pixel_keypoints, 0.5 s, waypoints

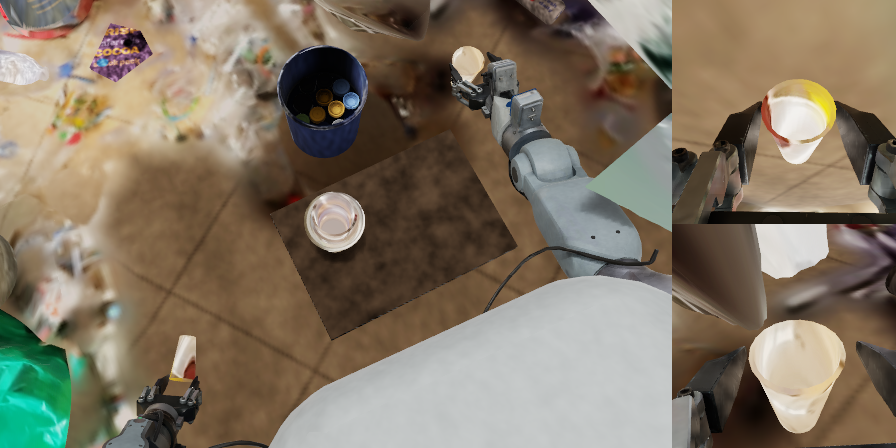R 248 -302 1240, -27 -73 63, 95 -29 7, 74. L -265 267 1152, 3 -24 97, -100 -6 1, 46. Camera 1207, 0 -26 -97

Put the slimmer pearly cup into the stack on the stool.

R658318501609270502653249502 L328785500329729500366733500
